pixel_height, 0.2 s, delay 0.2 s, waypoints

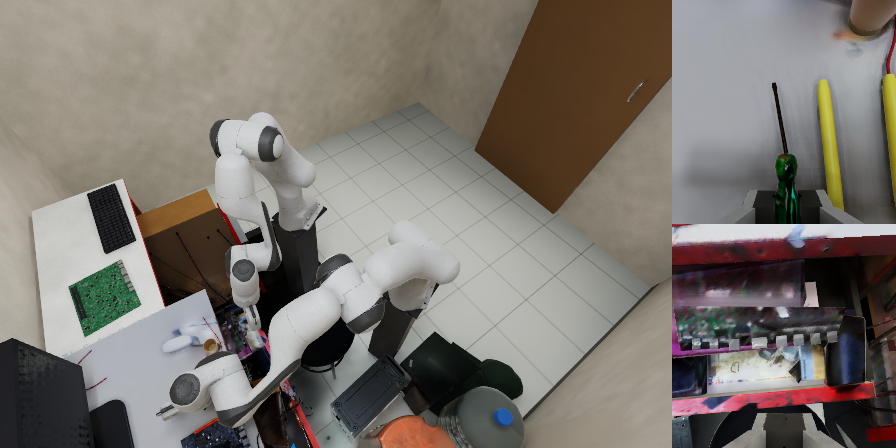R -323 1199 477, -15 99 -7, -44 -1 90, 0. L -410 1150 180, -20 98 9, 87 13 48, 12. Camera 1429, 0 81 59, 100 0 0

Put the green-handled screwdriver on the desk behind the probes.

R248310230500500500500 L200401253500504500488
